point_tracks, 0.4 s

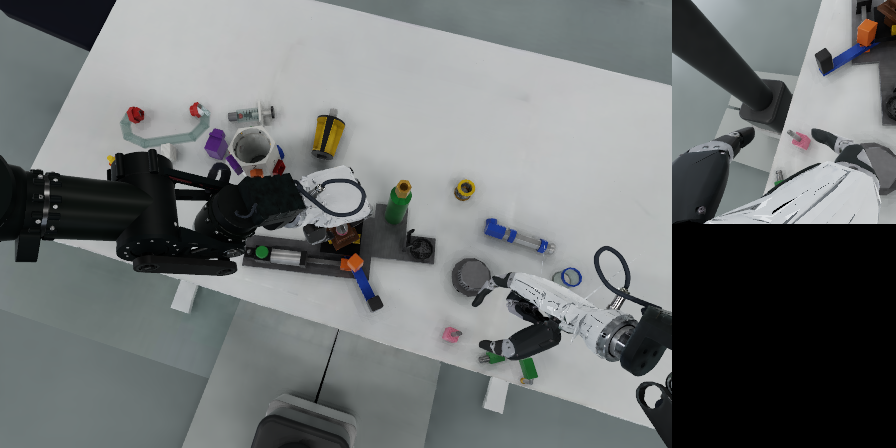R 194 130 615, -67 44 60, -1 -81 58, 50, tips 0 94 197, -1 172 206, -11 117 143, -31 122 144, -48 129 144. L 9 9 712, 10 47 88, 88 -45 14, 29, tips 26 102 198, 28 161 207, 31 119 145, 50 121 142, 66 128 140. Camera 760, -2 -27 -96
0: (569.0, 290.3, 0.542)
1: (486.7, 347.2, 0.594)
2: (476.8, 297.9, 0.635)
3: (0.000, 0.094, 0.197)
4: (-0.001, 0.172, 0.206)
5: (-0.011, 0.117, 0.143)
6: (-0.031, 0.122, 0.144)
7: (-0.048, 0.129, 0.144)
10: (334.0, 188.3, 0.606)
11: (355.9, 222.9, 0.715)
12: (328.1, 237.4, 0.708)
13: (0.026, 0.102, 0.198)
14: (0.028, 0.161, 0.207)
15: (0.031, 0.119, 0.145)
16: (0.050, 0.121, 0.142)
17: (0.066, 0.128, 0.140)

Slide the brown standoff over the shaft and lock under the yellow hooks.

0: (568.9, 290.3, 0.542)
1: (486.9, 348.9, 0.593)
2: (476.4, 296.3, 0.636)
10: (336.2, 189.7, 0.611)
11: (347.4, 229.9, 0.716)
12: (335.3, 233.9, 0.714)
16: (0.049, 0.121, 0.142)
